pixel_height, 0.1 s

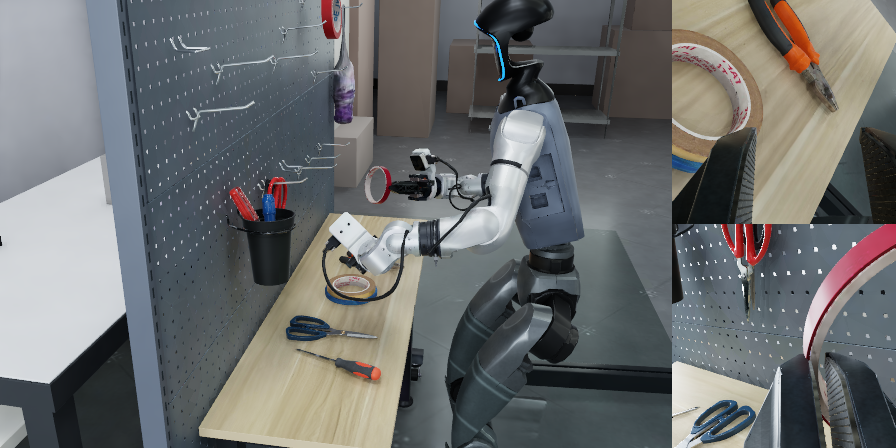R 127 458 1416, -85 -15 -50, -53 21 83, 4. L 56 517 1182, -8 34 94, 72 -63 29, 32. Camera 664, 0 36 93, 100 0 0

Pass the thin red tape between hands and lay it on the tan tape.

R396196196497487505496 L368246153505500488499
